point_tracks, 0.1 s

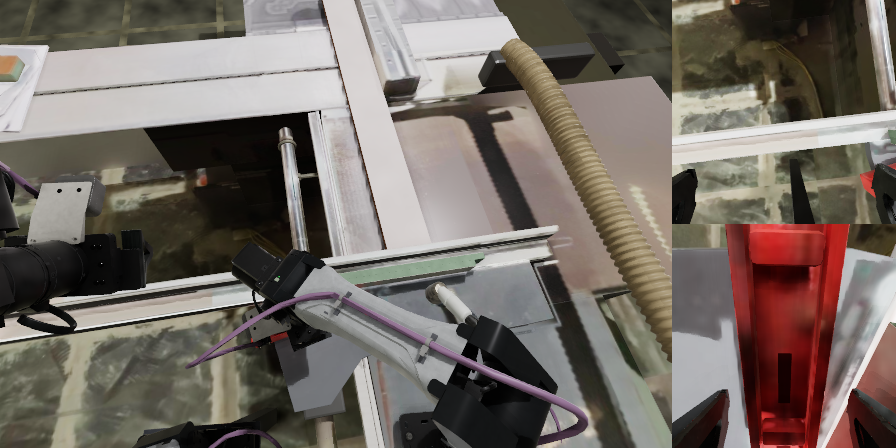R -61 175 642, -4 42 91, -37 -85 37, 61. L -297 41 448, -8 -5 100, 100 -5 7, 89. Camera 708, 3 -42 -90
0: (299.8, 304.4, 0.533)
1: (311.0, 338.3, 0.627)
2: (296.5, 297.2, 0.657)
10: (36.0, 272.9, 0.328)
11: (152.1, 252.7, 0.452)
12: (65.2, 257.4, 0.444)

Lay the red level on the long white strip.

0: (302.1, 307.2, 0.541)
1: (313.2, 340.9, 0.634)
2: (299.7, 300.4, 0.665)
10: (35.4, 268.3, 0.328)
11: (152.0, 247.8, 0.451)
12: (65.0, 252.6, 0.444)
